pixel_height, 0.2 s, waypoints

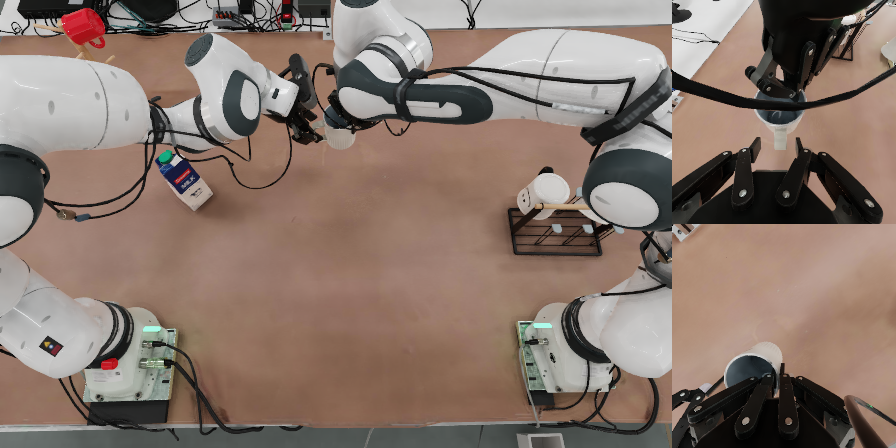R 35 810 560, 1 100 0, 83 -1 -55, 7. L -57 826 569, 52 84 12, 24 -1 -97, 60. Camera 1036, -1 93 36, 100 1 0

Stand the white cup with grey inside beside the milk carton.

R353127226500500500493 L316128211501500500458
